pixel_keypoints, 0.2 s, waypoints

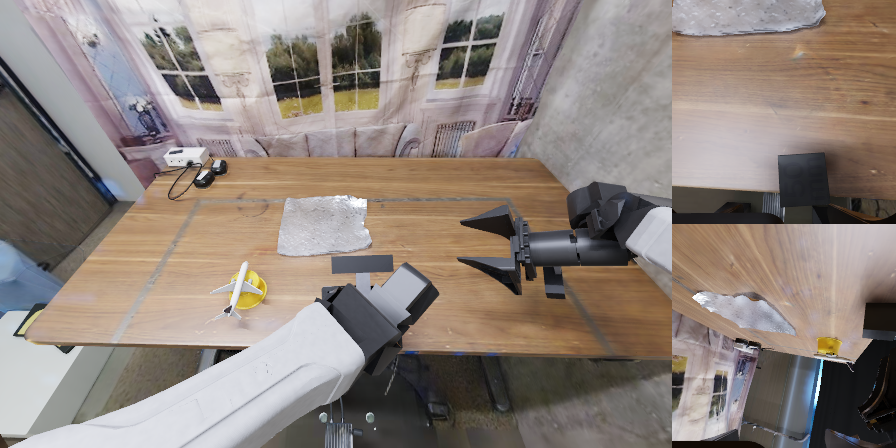R 234 29 464, -74 12 66, -30 82 -48, 74. L 41 204 475, -2 15 99, 100 -3 2, 74. Camera 572, -1 -69 -72

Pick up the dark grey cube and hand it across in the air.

R718514483633493487629557495 L540703489550665494503670488
